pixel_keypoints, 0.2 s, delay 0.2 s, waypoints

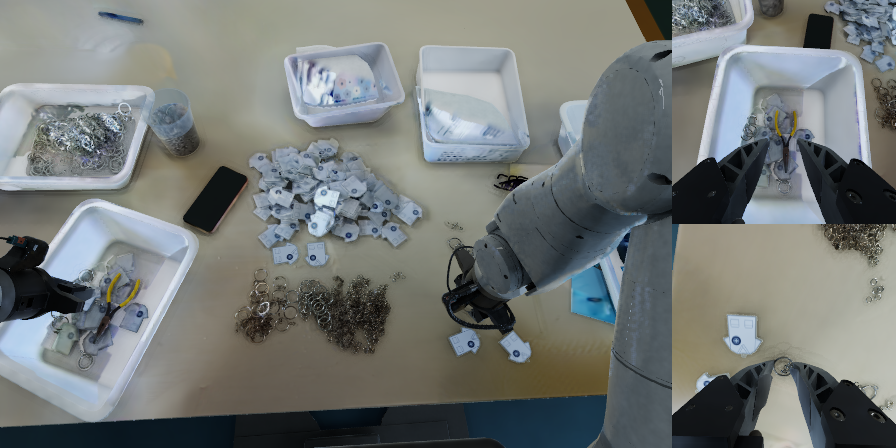R 245 145 784, 0 43 90, -39 -83 40, 25. L -418 105 697, 11 8 99, 96 26 -13, 33. Camera 799, 0 -43 -90

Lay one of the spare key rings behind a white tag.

R652592519637635518626608514 L182606500259604500229589500
